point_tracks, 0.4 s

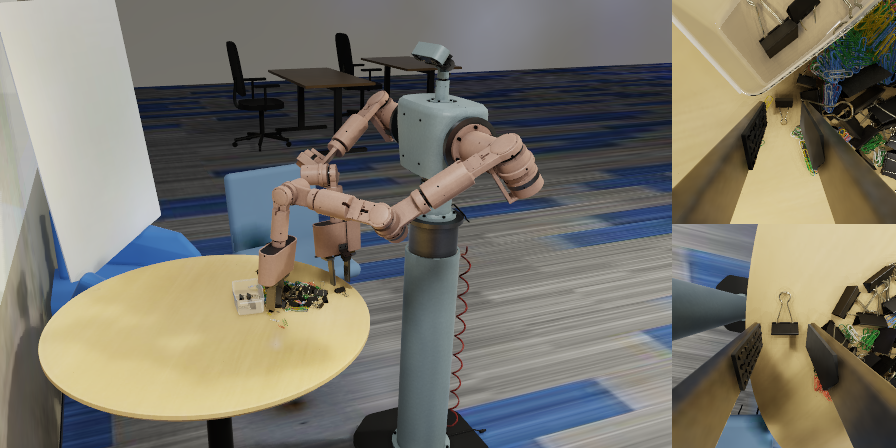R 12 168 1919, 6 97 25, -86 18 -48, 42. L -176 224 1799, -10 92 39, 41 -32 86, 32. Camera 856, 0 -94 -34
0: (337.7, 241.3, 1.889)
1: (348.8, 277.1, 1.933)
2: (331.2, 281.5, 1.904)
10: (277.0, 264.9, 1.752)
11: (278.6, 298.6, 1.821)
12: (269.6, 306.4, 1.777)

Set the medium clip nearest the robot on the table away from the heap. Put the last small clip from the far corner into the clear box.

0: (337.4, 242.3, 1.889)
1: (348.5, 278.0, 1.933)
2: (330.9, 282.5, 1.903)
10: (277.1, 264.6, 1.754)
11: (278.6, 298.4, 1.822)
12: (269.7, 306.0, 1.778)
